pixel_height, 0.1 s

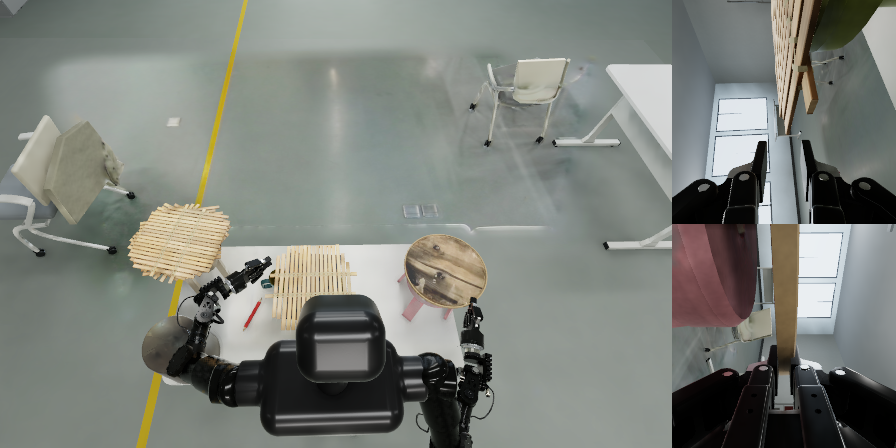R 507 1147 384, 24 1 97, 1 -100 1, 11. L -243 1163 541, 75 11 65, -8 99 -7, 27. Camera 1431, 1 85 52, 100 -2 0

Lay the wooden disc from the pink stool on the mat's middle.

R471301285501498500489 L267263263497499505501
